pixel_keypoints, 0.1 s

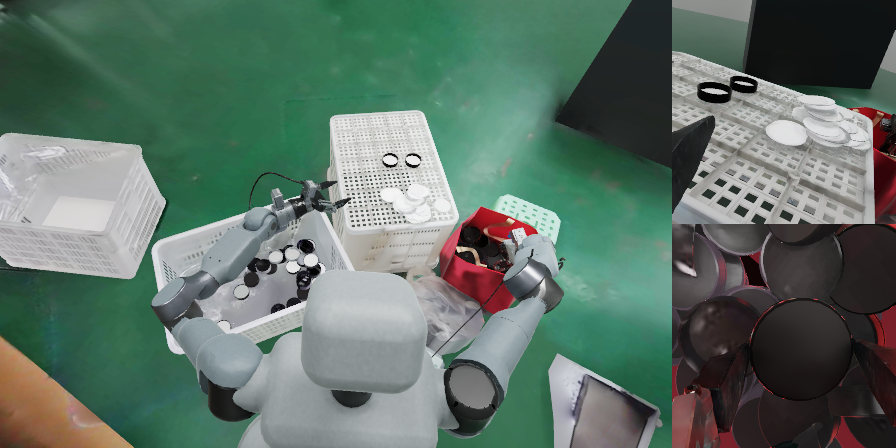R 643 171 1504, 5 32 95, 97 -23 2, 64. L 27 -114 1293, 89 -37 26, 44 60 -67, 101. Camera 1496, 2 -54 -84

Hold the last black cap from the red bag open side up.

R681549477660563479679556479 L485471495527463484509442503
